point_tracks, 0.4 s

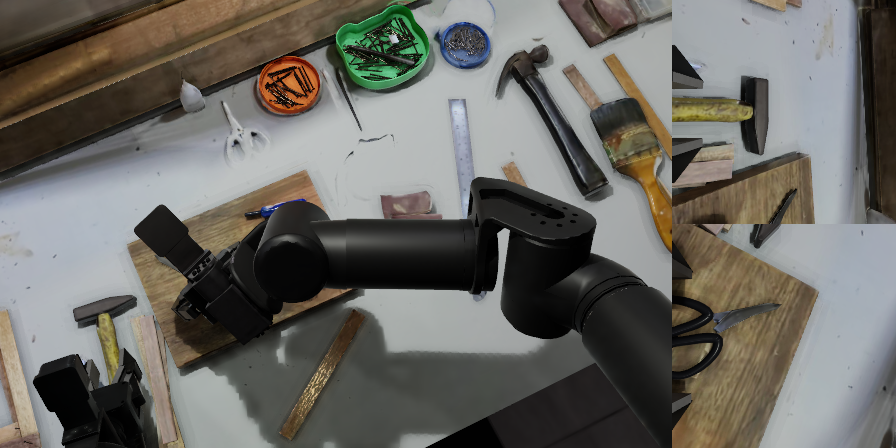R -178 76 939, -30 -2 95, 68 -70 20, 82. L -305 192 900, -23 -45 87, 95 -31 9, 38. Camera 968, 0 -28 -96
0: (221.1, 288.2, 0.825)
1: (182.6, 304.9, 0.929)
2: (234.9, 252.6, 0.950)
10: (102.9, 430.6, 0.796)
11: (130.3, 359.8, 0.903)
12: (88.1, 374.1, 0.897)

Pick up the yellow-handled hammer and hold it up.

0: (232.4, 281.6, 0.777)
1: (188.8, 308.6, 0.875)
2: (231.6, 247.0, 0.900)
10: (102.7, 421.4, 0.812)
11: (129.2, 352.8, 0.918)
12: (87.9, 366.6, 0.913)
